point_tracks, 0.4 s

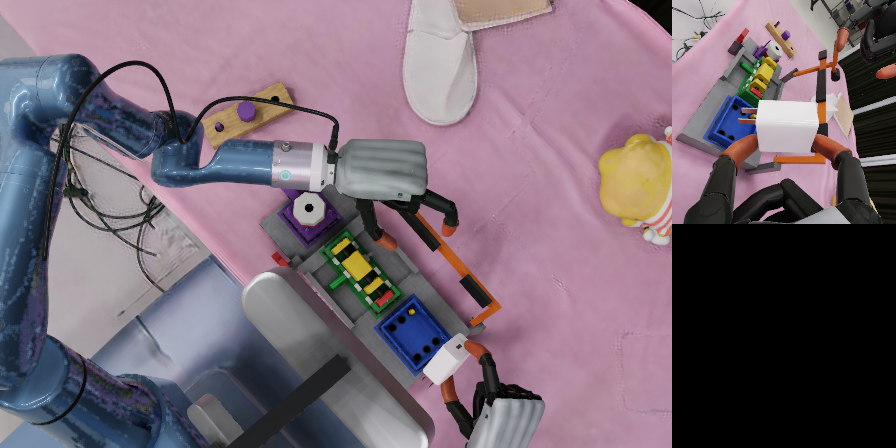R 156 175 1195, -31 -72 62, 42 -69 -59, 50, tips 29 96 123, 23 138 140, 4 69 73, -14 77 68, -33 79 67. L 101 14 1149, 42 74 53, 89 -24 -38, 60, tips -16 83 130, -3 136 152, 7 71 81, 25 77 72, 45 80 77. Camera 1374, 0 -15 -99
0: (497.9, 443.4, 1.120)
1: (445.1, 378.3, 1.216)
2: (472.3, 345.0, 1.175)
3: (0.029, 0.096, 0.123)
4: (0.023, 0.138, 0.140)
5: (0.004, 0.069, 0.073)
6: (-0.014, 0.077, 0.068)
7: (-0.033, 0.079, 0.067)
10: (379.1, 159.5, 1.085)
11: (448.9, 227.3, 1.134)
12: (388.4, 242.9, 1.164)
13: (-0.016, 0.083, 0.130)
14: (-0.003, 0.136, 0.152)
15: (0.007, 0.071, 0.081)
16: (0.025, 0.077, 0.072)
17: (0.045, 0.080, 0.077)

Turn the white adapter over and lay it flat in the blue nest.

0: (504.9, 454.9, 1.122)
1: (458.7, 372.8, 1.191)
2: (469.0, 364.3, 1.180)
4: (0.023, 0.137, 0.140)
6: (-0.014, 0.077, 0.067)
10: (401.0, 201.3, 1.095)
11: (473.7, 271.3, 1.131)
12: (406.7, 291.2, 1.160)
14: (-0.003, 0.135, 0.152)
